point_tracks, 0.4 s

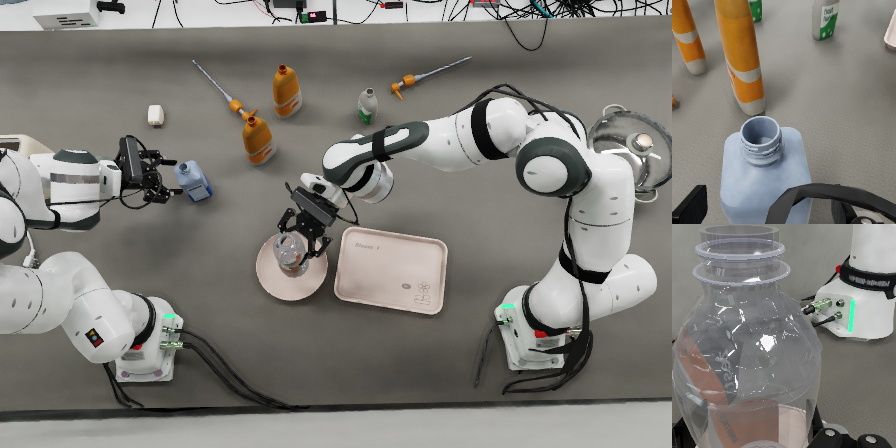R -119 79 1188, -57 81 17, -78 -59 19, 73. L -435 -130 1280, 75 -3 66, 29 91 -30, 89. Camera 1301, 0 -31 -95
0: (315.9, 217.0, 1.168)
1: (303.7, 265.5, 1.179)
2: (276.3, 243.8, 1.197)
10: (134.6, 175.6, 1.202)
11: (183.3, 194.8, 1.264)
12: (175.9, 160.4, 1.297)

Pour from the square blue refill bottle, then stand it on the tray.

0: (312.9, 218.5, 1.185)
1: (295.1, 261.8, 1.199)
2: (279.6, 249.8, 1.208)
10: (148.2, 174.8, 1.231)
11: (194.4, 194.6, 1.296)
12: (187.2, 161.0, 1.329)
